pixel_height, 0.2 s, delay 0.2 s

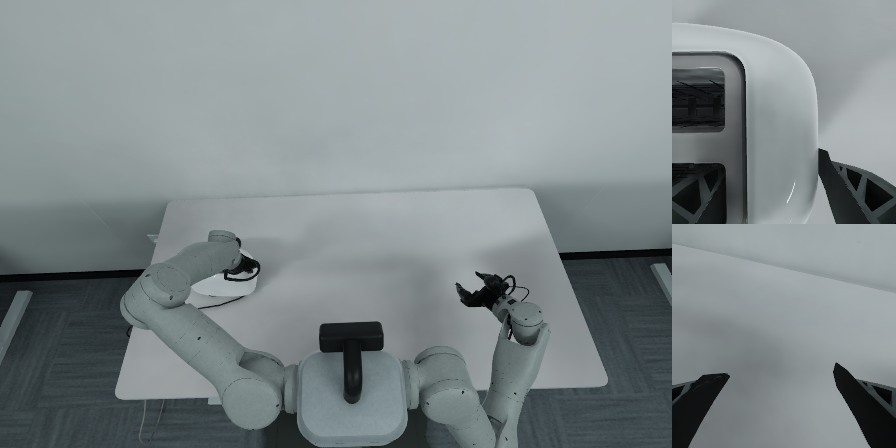R 414 1127 510, -32 56 77, 91 -4 41, 82. L -352 1176 572, 0 98 20, 100 0 -3, 48. Camera 1308, -2 84 55, 100 2 0

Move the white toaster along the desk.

L243271132500500500462
